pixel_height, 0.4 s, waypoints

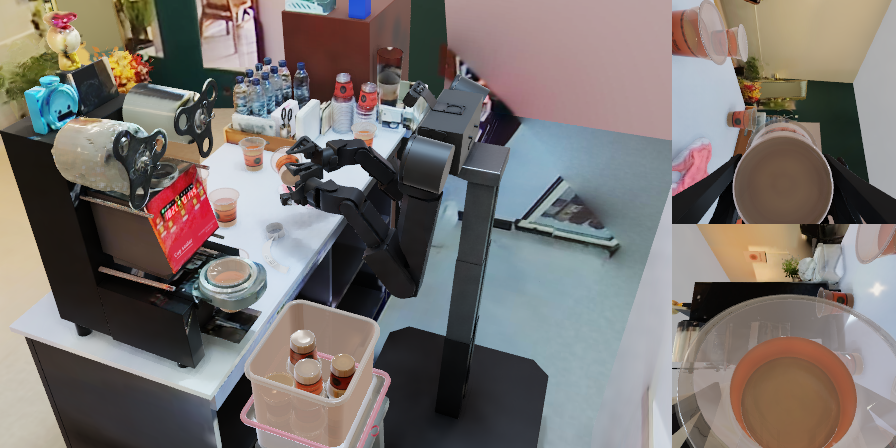R -130 901 1601, -85 0 -53, 0 100 0, 99. L -131 904 1565, -70 0 72, 0 -100 0, 61. Camera 1118, 0 56 83, 100 0 0

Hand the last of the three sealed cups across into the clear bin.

R317154216532520507501 L293197199474499491459
